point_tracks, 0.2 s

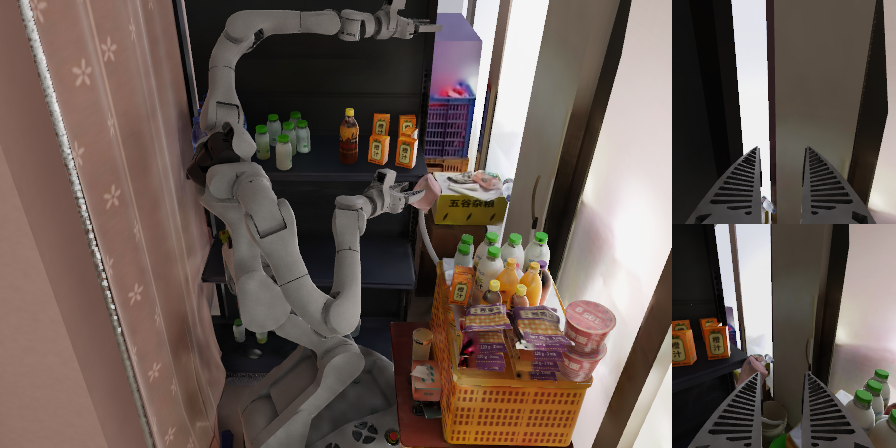R 245 -109 1870, 65 -23 73, 75 37 -55, 54. L 326 -673 2003, 84 -16 52, 53 48 -70, 58. Camera 1661, 0 -83 -56
0: (391.4, 196.8, 1.783)
1: (404.0, 185.6, 1.891)
2: (423.2, 193.4, 1.850)
10: (404.6, 25.0, 1.941)
11: (439.7, 28.2, 1.975)
12: (424.9, 22.7, 2.030)

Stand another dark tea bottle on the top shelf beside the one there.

0: (398.3, 213.3, 1.761)
1: (413.7, 202.3, 1.866)
2: (432.4, 211.9, 1.820)
10: (404.6, 25.0, 1.940)
11: (439.8, 28.2, 1.975)
12: (424.8, 22.6, 2.031)
